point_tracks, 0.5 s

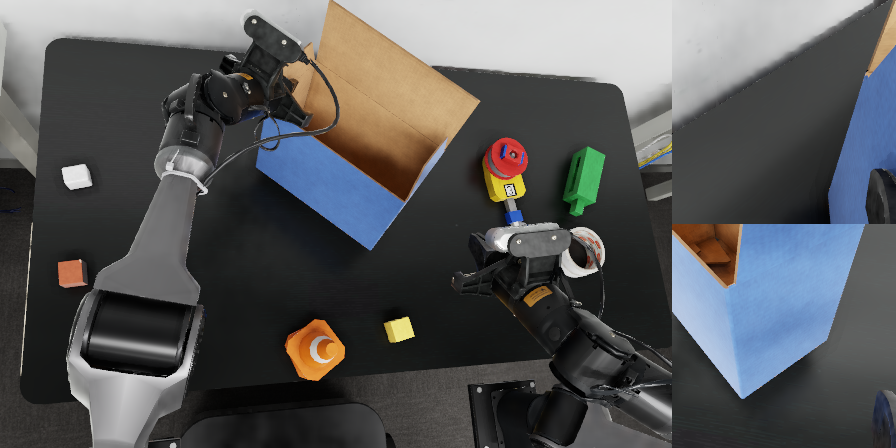R 191 27 679, -32 -49 81, 95 -14 29, 0. L -70 -206 741, 36 -34 87, 80 60 -9, 3. Camera 850, 25 -24 -94
0: (533.3, 297.9, 0.582)
1: (470.6, 244.8, 0.676)
2: (483.3, 242.6, 0.682)
10: (247.6, 94.8, 0.637)
11: (294.9, 89.5, 0.740)
12: (282.9, 80.8, 0.742)

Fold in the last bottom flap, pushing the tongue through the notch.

0: (533.2, 298.0, 0.581)
1: (470.3, 244.8, 0.675)
2: (483.1, 242.6, 0.681)
10: (262.9, 71.8, 0.645)
11: (313.4, 64.4, 0.741)
12: (304.9, 53.8, 0.740)
